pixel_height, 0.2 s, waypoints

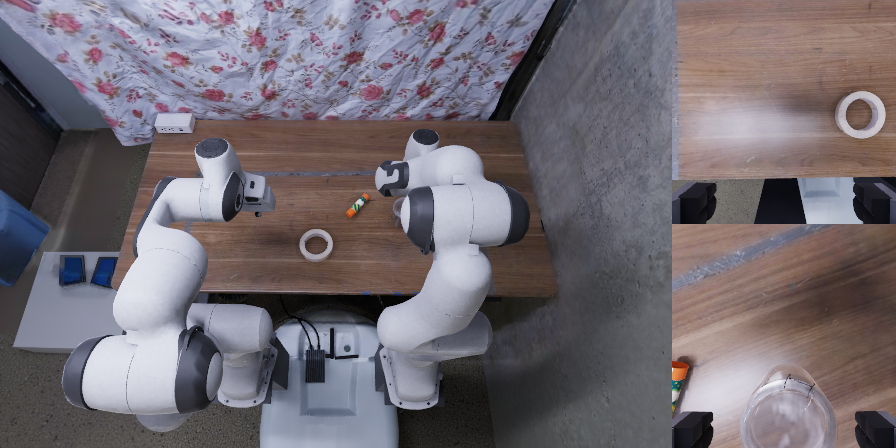R 233 1118 690, 0 100 0, 94 0 -35, 78. L -270 957 526, 1 100 -2, 100 -1 -3, 78. Camera 1257, -1 89 46, 100 1 0

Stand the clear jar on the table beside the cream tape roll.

R410194122
